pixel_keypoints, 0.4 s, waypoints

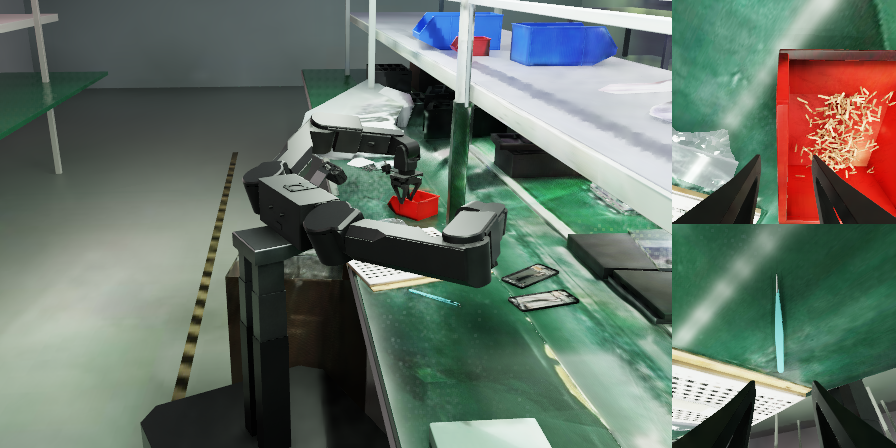R 269 118 1697, -28 81 51, -61 26 -75, 43. L 234 -83 2309, 0 94 34, 72 -23 65, 39. Base. Camera 776, 0 -94 -34

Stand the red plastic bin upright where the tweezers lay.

R626511499615562500602576497 L570416501571465496567468507 B500500500
